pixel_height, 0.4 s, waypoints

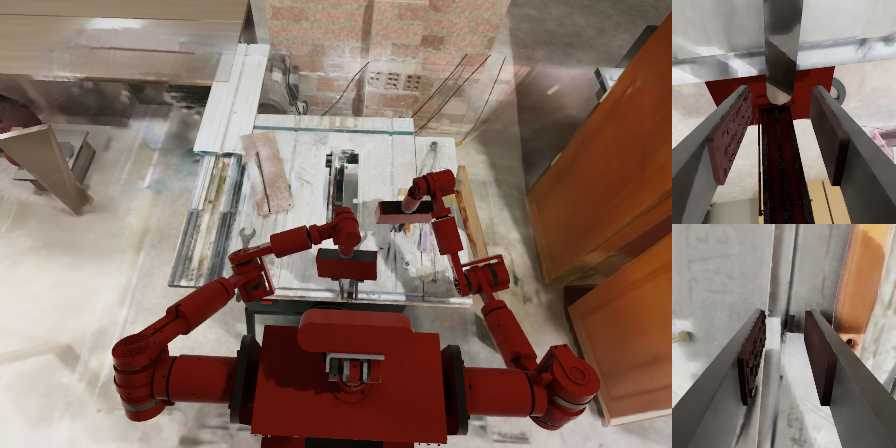R 205 1135 604, -5 99 13, 100 4 5, 23. L 51 1131 376, 8 93 -35, 99 -12 -11, 35. Camera 1156, 1 88 48, 100 -1 0

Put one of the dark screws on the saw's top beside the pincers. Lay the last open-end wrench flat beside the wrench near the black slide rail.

R396229014499500500477 L350297010500500500466
